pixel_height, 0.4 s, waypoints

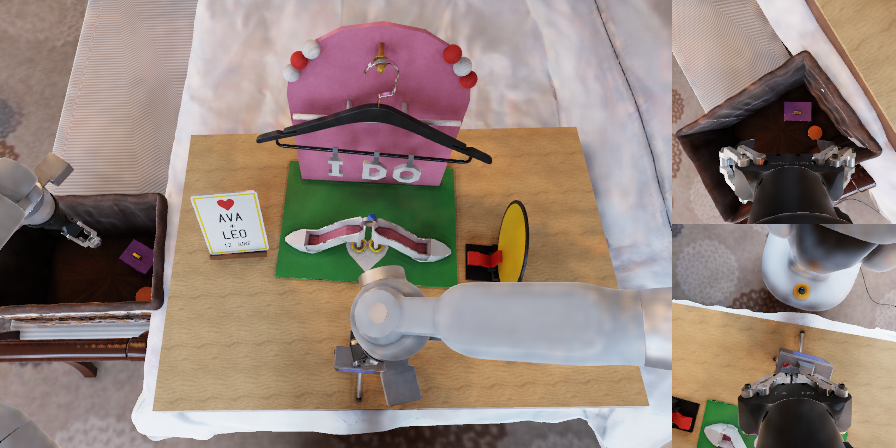R 51 848 124, 0 100 -1, -98 0 -18, 0. L -573 922 401, -13 98 16, 86 19 -48, 101. Camera 1077, -2 91 41, 100 2 0

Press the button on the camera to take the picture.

R379355269500500500500 L080232156500501498501
